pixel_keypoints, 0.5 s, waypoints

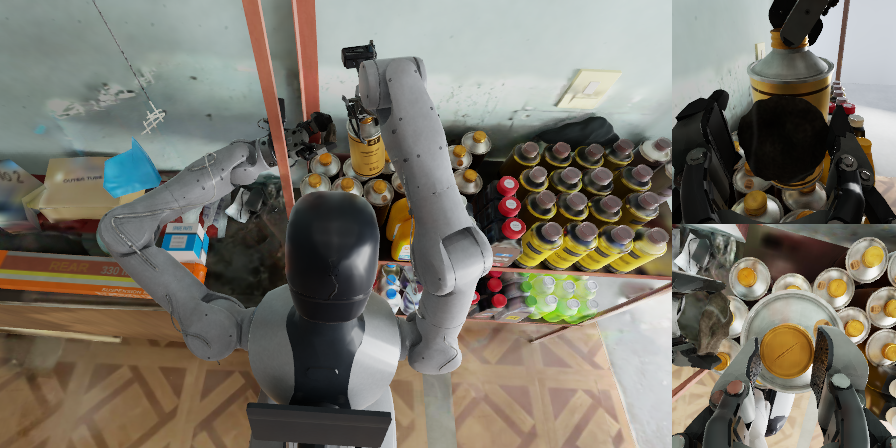R 67 -252 865, -11 -8 99, 98 -18 10, 39. L -12 -223 913, 94 -26 -22, 13 87 -47, 68. Camera 1331, 1 -47 -88

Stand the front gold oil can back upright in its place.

R547332487530349490538348487 L426393509471382530469360509
